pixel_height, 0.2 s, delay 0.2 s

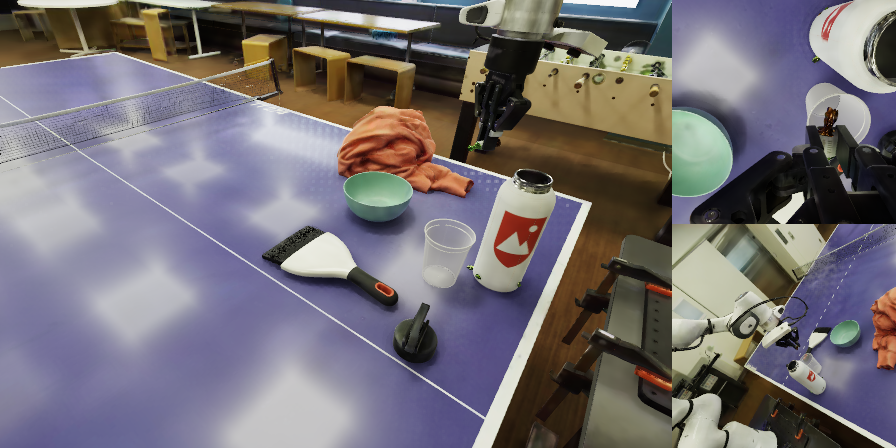R 269 239 593, -3 100 -3, 13 -3 -99, 17. Camera 506, 1 58 81, 100 -2 0

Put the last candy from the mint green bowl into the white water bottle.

R540164253504498497483
